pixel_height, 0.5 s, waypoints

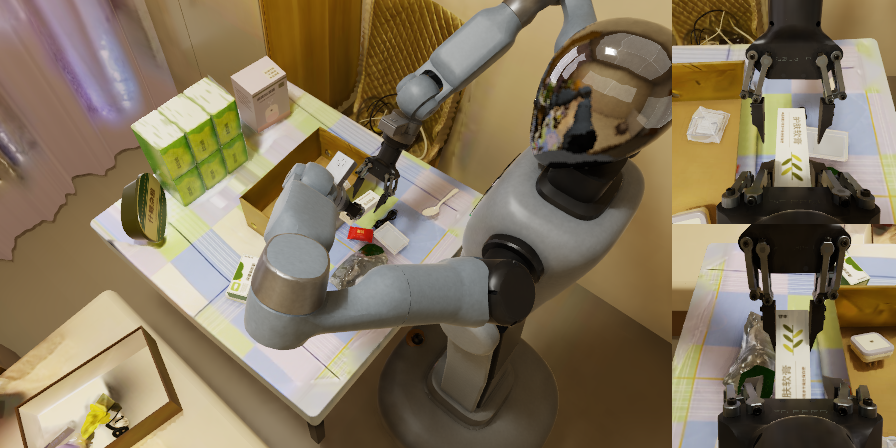R 75 1001 700, -38 83 -42, -76 -1 65, 66. L 50 987 671, 33 85 41, 76 2 -65, 36. Camera 1170, 0 84 54, 100 0 0

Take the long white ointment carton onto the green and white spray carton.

R375190198499475499514 L345216195500501500496
